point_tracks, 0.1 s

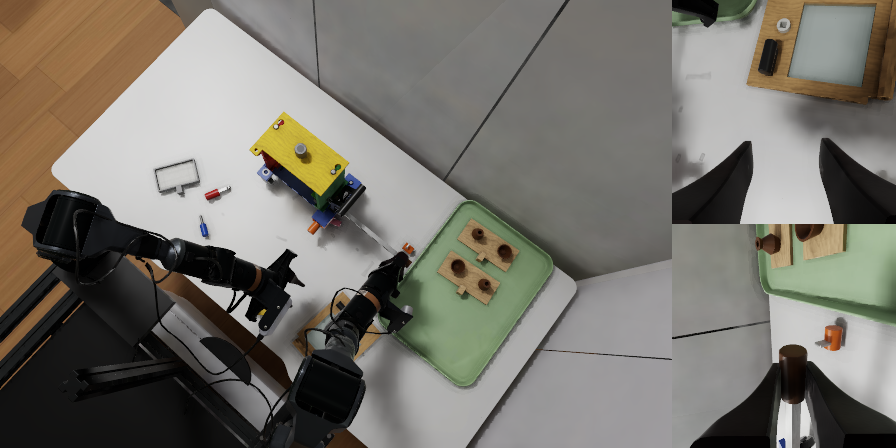R 140 81 1106, 56 -55 62, -31 55 77, 18. L -93 148 1096, 55 31 78, -54 84 4, 47. Camera 1191, 0 -22 -98
0: (371.9, 297.0, 1.032)
1: (404.0, 257.1, 1.092)
2: (397.0, 265.7, 1.121)
10: (255.2, 280.3, 1.003)
11: (284.3, 306.2, 1.098)
12: (301.0, 279.9, 1.095)

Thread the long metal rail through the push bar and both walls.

0: (371.9, 297.0, 1.032)
1: (402.3, 259.1, 1.099)
2: (398.6, 263.7, 1.114)
10: (252.0, 274.4, 1.005)
11: (288.3, 302.5, 1.088)
12: (300.2, 272.5, 1.093)
